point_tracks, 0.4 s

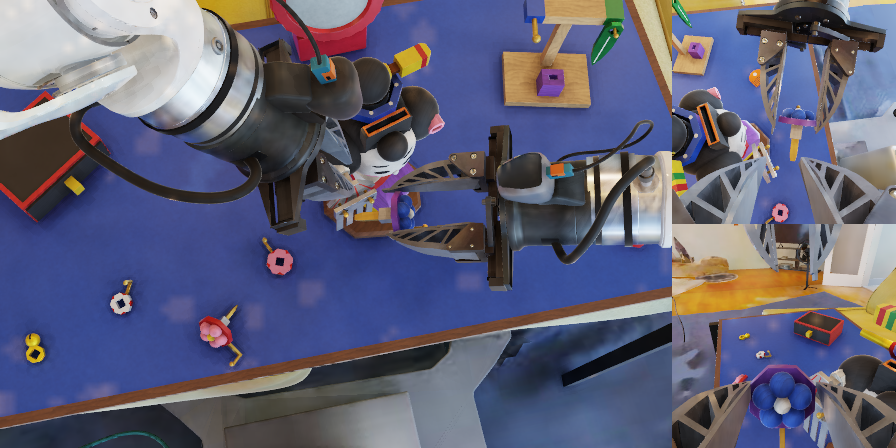R 65 -9 661, -94 4 34, 7 -94 33, 39. L 5 -44 594, 52 24 82, 8 94 -33, 22. Camera 1036, 0 -34 -94
0: (541.0, 207.7, 0.620)
1: (405.1, 245.1, 0.651)
2: (407.8, 184.7, 0.670)
10: (252.1, 117.9, 0.496)
11: (343.6, 193.9, 0.587)
12: (339.4, 147.6, 0.601)

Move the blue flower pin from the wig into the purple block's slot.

0: (526.1, 204.1, 0.608)
1: (390.4, 229.3, 0.645)
2: (390.2, 208.6, 0.651)
10: (256.1, 146.3, 0.504)
11: (341.7, 219.4, 0.596)
12: (338.9, 174.4, 0.610)
